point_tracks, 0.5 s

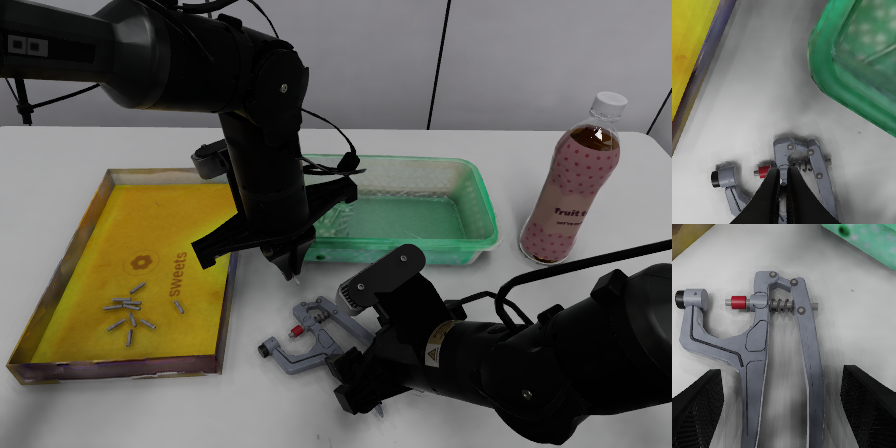R 28 123 466, -46 15 87, 76 -44 48, 67. L -51 42 482, 5 67 74, 86 -40 31, 3. Camera 445, 1 -73 -68
0: (441.7, 355.9, 0.361)
1: (331.1, 369.3, 0.445)
2: (393.2, 321.1, 0.486)
10: (270.2, 179.1, 0.394)
11: (297.4, 258.8, 0.486)
12: (278.4, 267.9, 0.479)

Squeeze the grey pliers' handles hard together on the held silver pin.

0: (444.8, 364.0, 0.352)
1: (350.8, 361.5, 0.449)
2: (385.5, 337.3, 0.470)
10: (293.4, 133.3, 0.426)
11: (320.5, 207.7, 0.524)
12: (305.6, 216.0, 0.520)
